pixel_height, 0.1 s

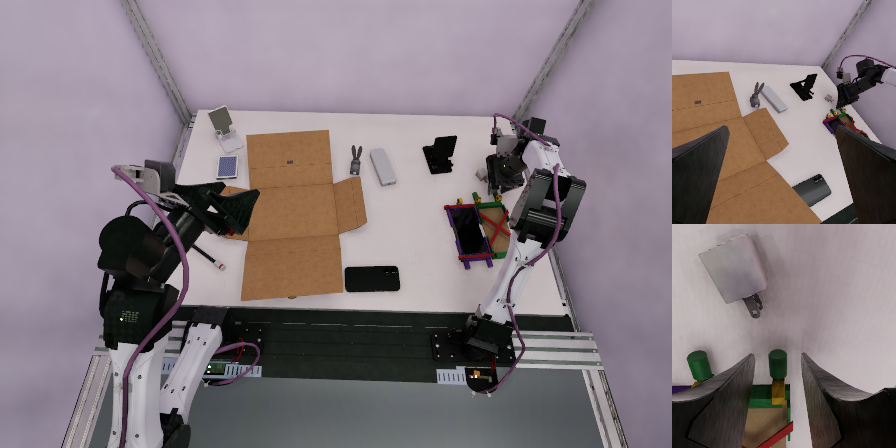R 493 909 641, -3 94 33, 99 0 11, 37. L -177 522 367, 45 -7 89, 82 -37 -44, 87. Camera 930, 0 87 49, 100 0 0

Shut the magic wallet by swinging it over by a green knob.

R496189020500500500495 L234189408500500500500
